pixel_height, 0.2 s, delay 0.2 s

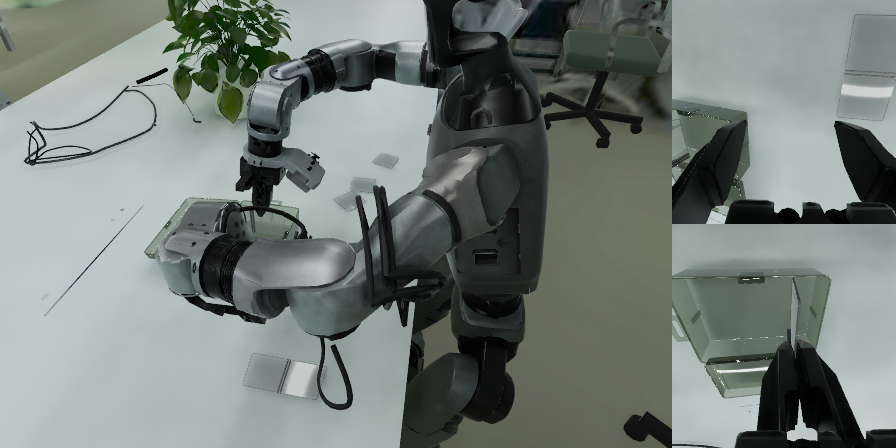R -120 439 547, -16 98 -8, -22 -11 -97, 1. L -93 464 392, 20 94 26, -19 30 -94, 66. Camera 563, 0 65 76, 100 0 0

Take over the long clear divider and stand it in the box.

R258214111508500498499 L268317081488501501501
